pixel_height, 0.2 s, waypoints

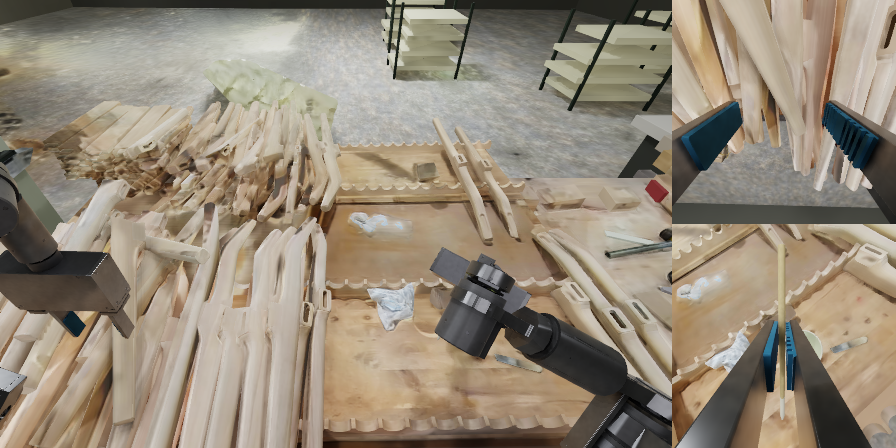R 276 521 409, 31 77 56, 80 10 -59, 6. L -394 492 291, -2 100 -1, 100 2 -1, 74. Base. Camera 717, 0 66 75, 100 -1 0

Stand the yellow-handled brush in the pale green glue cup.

R478272204512484487495 L101328225 B500500500
